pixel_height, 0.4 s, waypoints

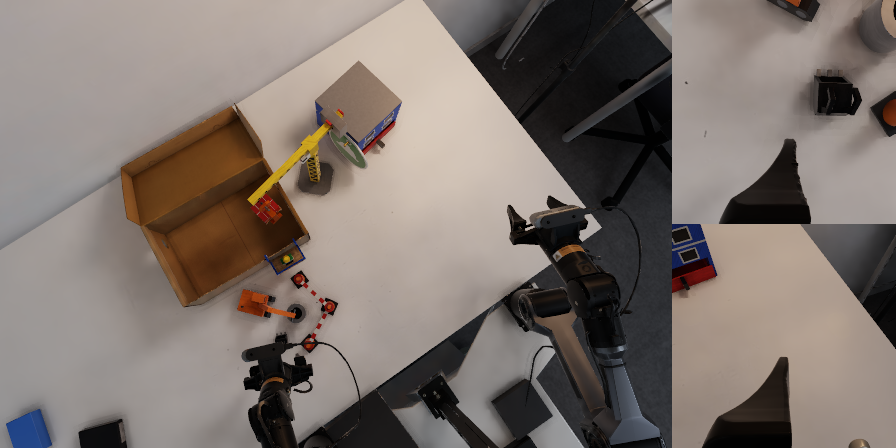R 400 871 177, -14 61 78, 98 -5 22, 77. L -123 1014 -151, -5 97 25, 98 0 20, 69. Camera 1088, 0 99 16, 100 0 0

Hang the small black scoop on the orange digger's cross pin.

R532207217500501500499 L281361071500500500499
